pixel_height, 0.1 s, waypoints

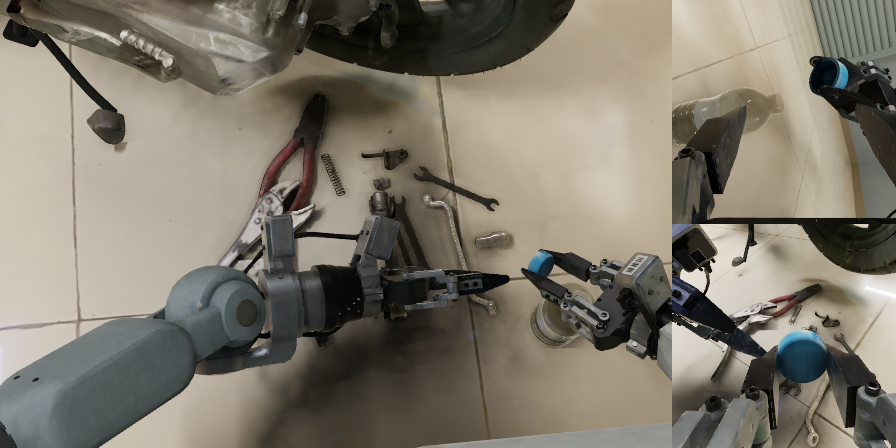R 216 974 236, -68 46 56, 69 15 71, 30. L 162 987 226, 96 21 17, 25 -93 -27, 69. Camera 1202, 0 96 28, 100 0 0

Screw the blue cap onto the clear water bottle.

R544265231494499491470 L491282206510502504504
